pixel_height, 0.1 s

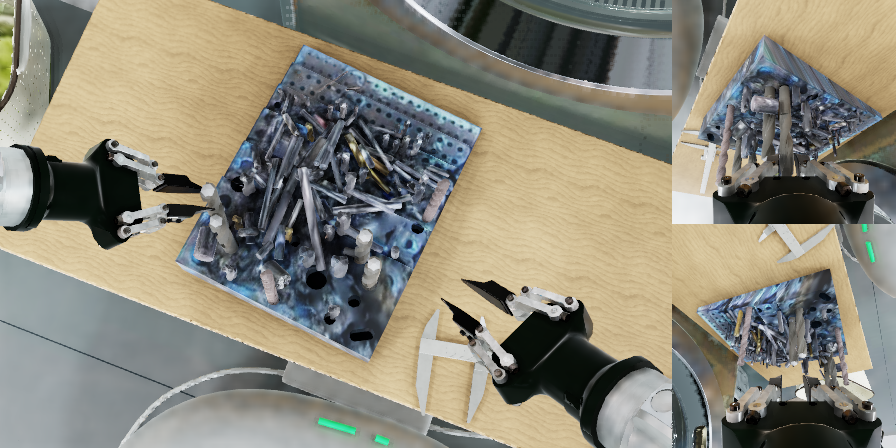R 106 730 97, -49 70 51, -72 -1 -69, 23. L -126 794 196, 68 72 12, -19 1 98, 16. Camera 1221, 0 98 21, 100 0 0

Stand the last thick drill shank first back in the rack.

R460296491500500500501 L203202421500500500484
